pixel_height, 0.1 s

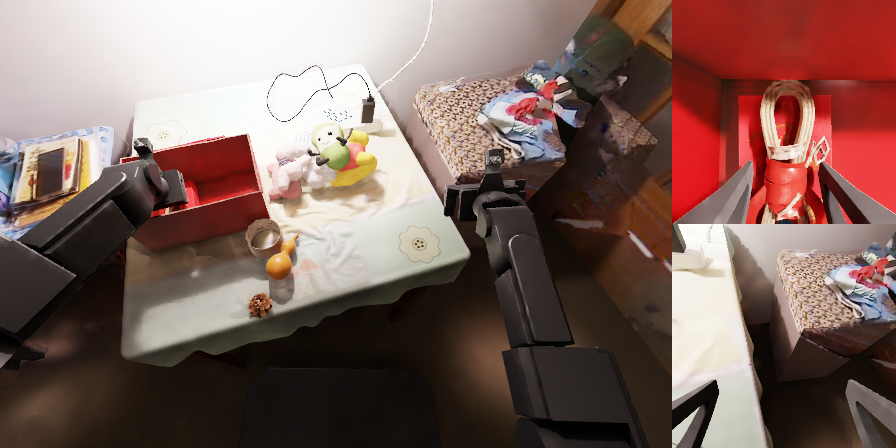R 300 512 388, 10 53 84, 99 -16 -2, 99. L -365 557 389, -12 90 41, 95 0 30, 50. Base. Camera 621, 1 86 50, 100 -1 0

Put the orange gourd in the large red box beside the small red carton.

R474188110 L172199064499499500501
